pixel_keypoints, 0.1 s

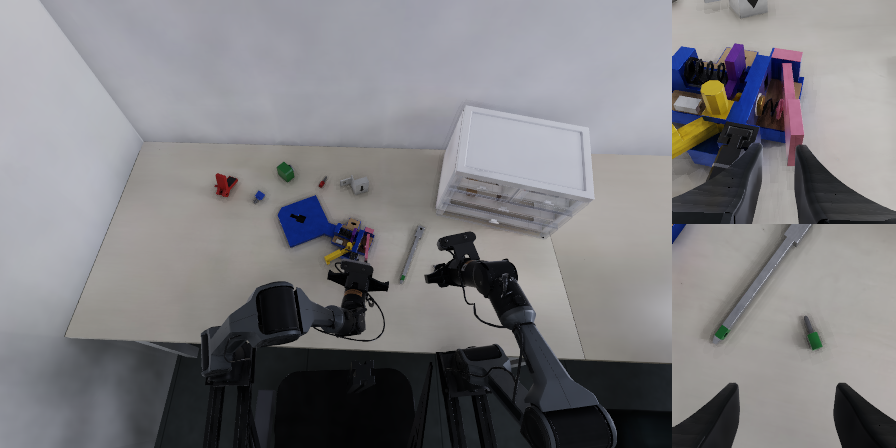R 282 118 869, -7 10 99, 98 -17 9, 52. L 72 116 988, 19 -52 83, 98 18 -11, 17. Camera 992, -1 -46 -89

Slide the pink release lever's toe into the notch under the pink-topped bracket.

R632572503595574501625565503 L511603468527561470511557473
